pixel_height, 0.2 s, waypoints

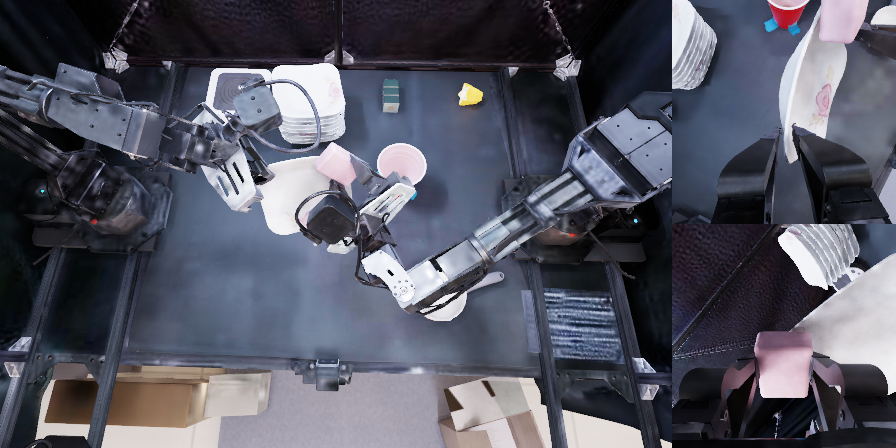R 7 520 283, -37 18 91, -64 66 -39, 35. L -114 532 284, 45 86 25, 49 0 -87, 8. Camera 805, -1 94 35, 100 1 0

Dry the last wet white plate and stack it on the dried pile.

R362194294505504511465 L267168275482476501492
